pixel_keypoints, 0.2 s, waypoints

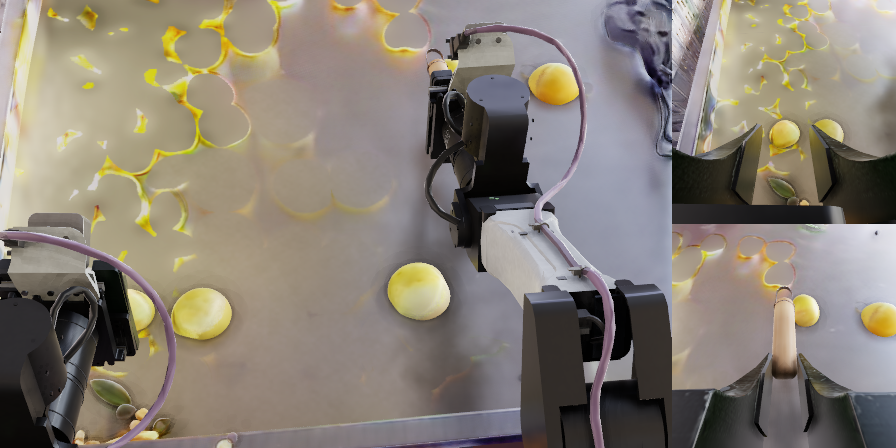R 130 -134 1024, -10 -67 74, 99 -8 7, 23. L -222 54 815, 0 -67 74, 100 1 1, 47. Camera 852, 2 -57 -82

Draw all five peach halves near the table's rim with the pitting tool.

R646412508614318508631316507 L230748501297589500218588500
